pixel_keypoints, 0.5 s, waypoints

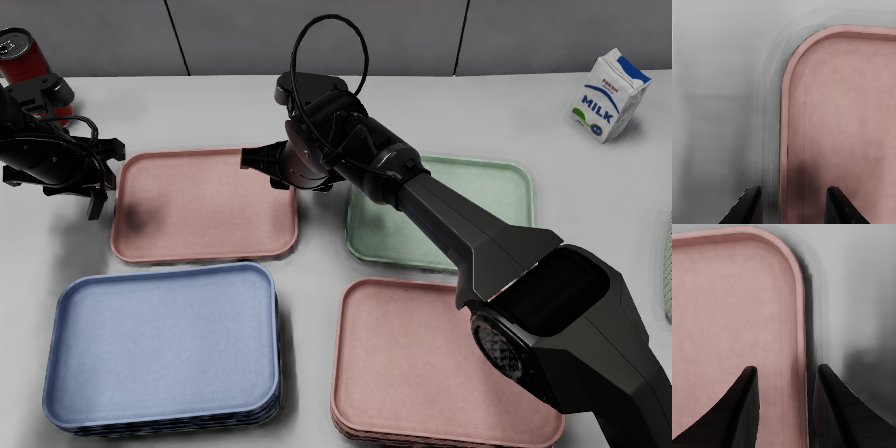R -51 -61 805, -23 12 97, 97 7 22, 23. L -292 -51 799, 24 28 93, 96 -20 -19, 23. Camera 724, -1 -50 -87

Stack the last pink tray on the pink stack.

R477426549441451541477456542 L220417553295463544263474545
